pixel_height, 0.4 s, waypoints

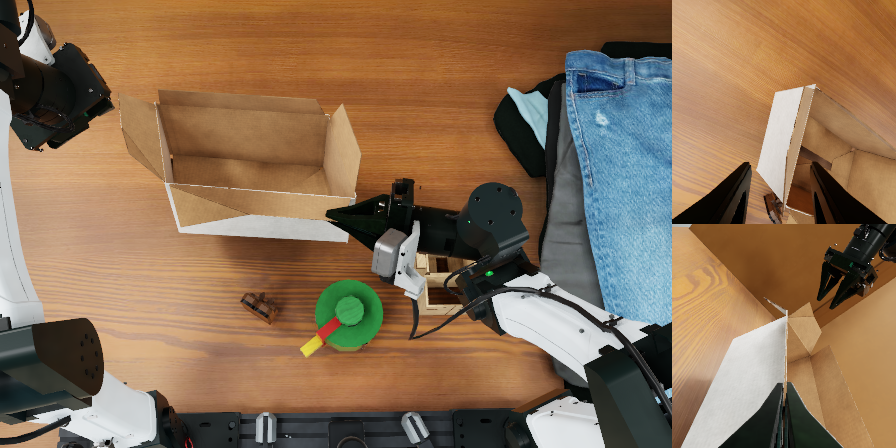R 14 649 231, -99 2 15, 8 -76 64, 3. L -268 592 336, 11 94 33, 81 -28 52, 36. Camera 866, 2 95 32, 100 -2 0

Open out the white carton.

R349175224512523498497 L097118264496502499501
